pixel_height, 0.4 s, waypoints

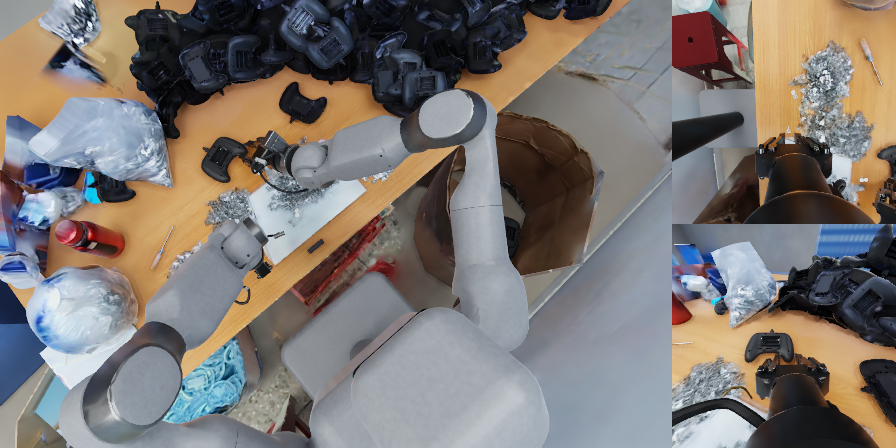R -252 1161 438, -68 64 36, 47 0 88, 32. L -185 1135 127, 1 100 0, -64 0 76, 19. Camera 1906, 0 98 20, 100 0 0

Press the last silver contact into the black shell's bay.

R242150745500500500490 L264265744500502501499
